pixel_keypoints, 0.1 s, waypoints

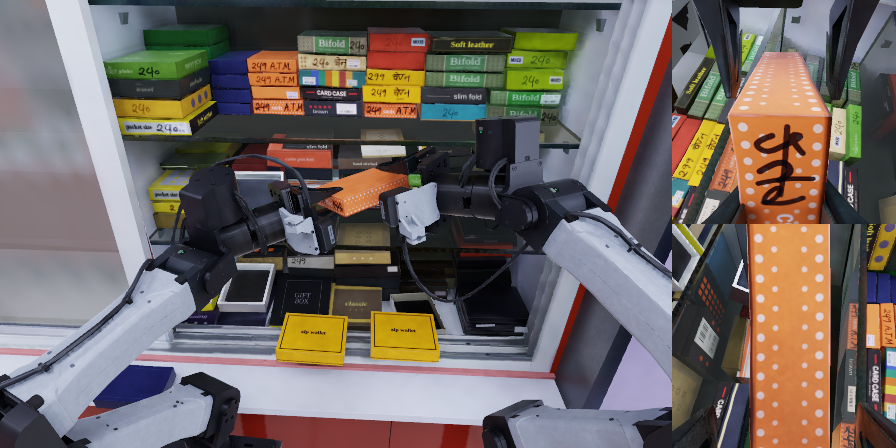R 81 -52 647, -74 -11 66, -20 -91 -38, 69. L -1 -36 648, 88 -33 35, 21 91 35, 28. Camera 664, 0 -87 -49

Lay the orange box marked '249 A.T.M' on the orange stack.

R645461469572492476564404470 L426505500501474493498456507
